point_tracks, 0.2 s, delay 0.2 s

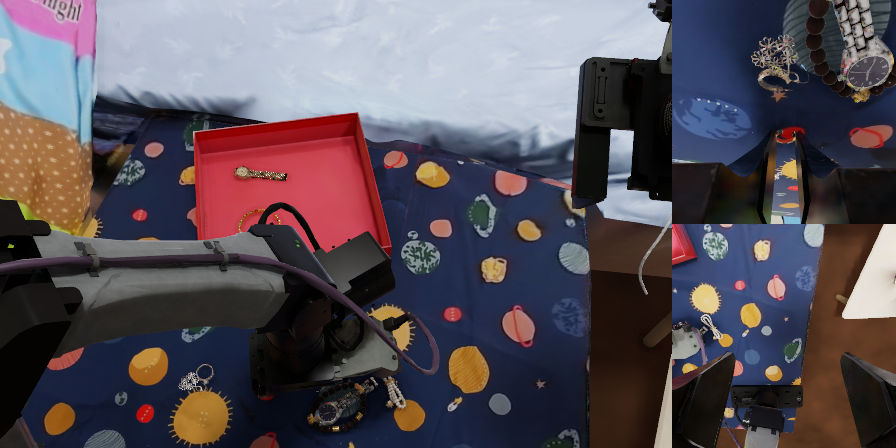R 244 -23 498, 6 8 100, 99 9 -7, 87. L -76 184 713, 0 56 83, 12 82 -56, 16. Camera 708, 0 -55 -83
0: (719.7, 172.1, 0.379)
1: (569.8, 190.1, 0.502)
2: (705.3, 201.9, 0.494)
10: (260.1, 340.7, 0.613)
11: (271.8, 397.4, 0.703)
12: (269.8, 367.9, 0.723)

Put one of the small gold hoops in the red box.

0: (719.7, 172.2, 0.378)
1: (569.8, 190.2, 0.502)
2: (705.3, 202.0, 0.494)
10: (254.4, 307.9, 0.571)
11: (266.2, 365.9, 0.664)
12: (264.5, 348.7, 0.675)
